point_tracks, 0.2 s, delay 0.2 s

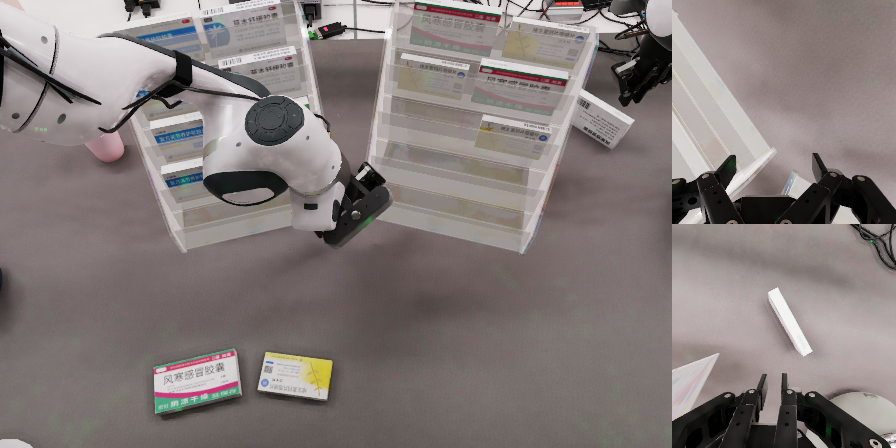R 525 -226 848, 9 45 89, 97 -23 2, 20. L 37 -18 880, 32 30 90, -76 65 5, 89. Camera 799, -4 -52 -86
0: (667.1, 43.7, 0.741)
1: (620.6, 99.3, 0.848)
2: (642.5, 94.1, 0.848)
10: (335.6, 190.3, 0.772)
11: (334.0, 233.2, 0.883)
12: (378.7, 194.7, 0.877)

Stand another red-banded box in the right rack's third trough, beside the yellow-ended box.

0: (653.0, 35.2, 0.790)
1: (611.8, 92.3, 0.892)
2: (628.4, 83.7, 0.899)
10: (336.6, 192.5, 0.780)
11: (334.7, 235.4, 0.890)
12: (379.0, 197.5, 0.886)
